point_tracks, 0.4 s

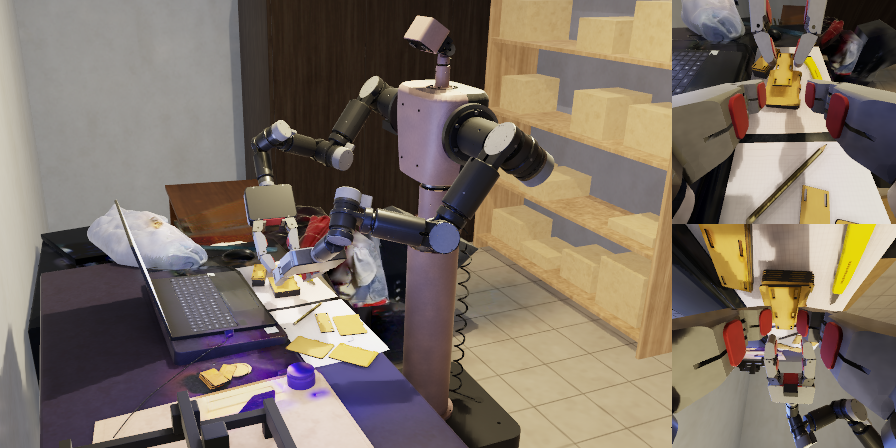R -158 127 1977, 20 90 -39, 96 -11 24, 36. L -124 148 1903, -32 29 90, 93 -9 36, 64. Camera 859, 0 -94 -34
0: (274.6, 230.6, 2.024)
1: (271.8, 269.2, 1.970)
2: (290.9, 266.9, 1.984)
10: (303.7, 267.5, 1.794)
11: (305.9, 275.6, 1.918)
12: (277.0, 279.1, 1.887)

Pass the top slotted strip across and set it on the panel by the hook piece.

0: (277.1, 231.6, 2.011)
1: (276.1, 270.4, 1.957)
2: (294.9, 267.7, 1.974)
10: (303.6, 266.9, 1.797)
11: (305.8, 274.9, 1.920)
12: (277.0, 278.4, 1.890)
